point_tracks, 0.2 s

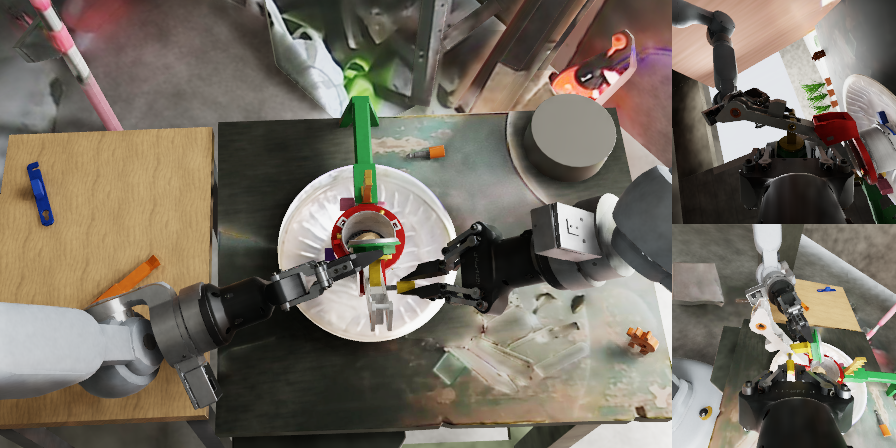R 78 67 877, -71 22 67, -3 -96 28, 12. L 40 35 883, 94 -35 -1, 1 1 100, 45. Camera 959, 0 -44 -90
0: (501.9, 265.3, 0.797)
1: (408.8, 300.8, 0.873)
2: (407.1, 271.5, 0.882)
10: (269.1, 294.6, 0.884)
11: (371.9, 255.7, 0.915)
12: (373.8, 257.4, 0.851)

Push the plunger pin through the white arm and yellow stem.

0: (501.0, 264.8, 0.797)
1: (407.6, 294.8, 0.874)
2: (406.5, 276.6, 0.880)
10: (269.1, 294.9, 0.884)
11: (372.6, 256.5, 0.893)
12: (373.2, 257.0, 0.873)
